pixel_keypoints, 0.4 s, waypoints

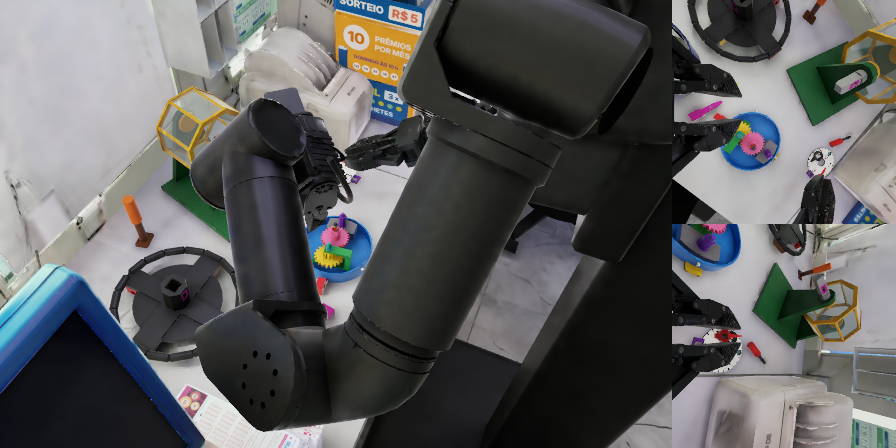R 31 -132 1114, -85 17 50, 22 -75 63, 17. L -61 3 903, -13 36 93, 94 -25 22, 30. Camera 847, 0 -64 -77

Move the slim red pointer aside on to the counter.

R605392496547429492548417483 L468457500478497501446509499
